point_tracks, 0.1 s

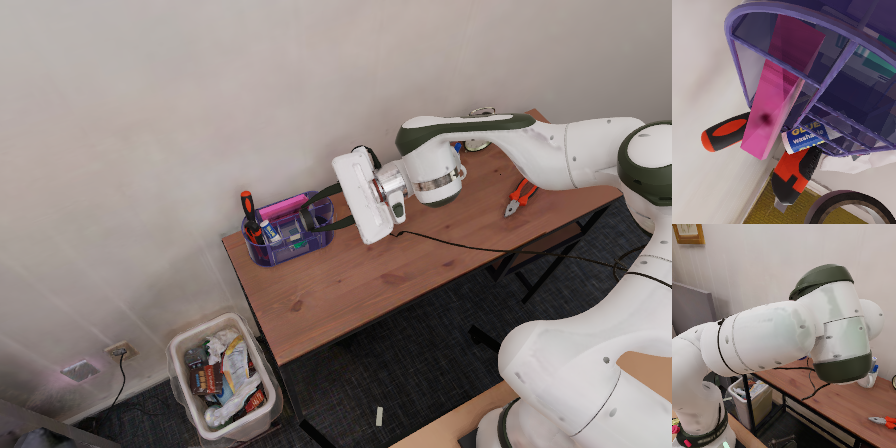R -53 -13 1034, -93 37 -1, 37 93 -2, 50. Camera 1031, 0 -53 -85
0: (362.6, 197.2, 1.034)
1: (305.3, 202.8, 1.034)
2: (317.4, 232.9, 1.033)

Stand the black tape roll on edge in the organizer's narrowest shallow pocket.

0: (363.3, 195.4, 1.038)
1: (309.5, 208.8, 1.038)
2: (314.5, 221.7, 1.037)
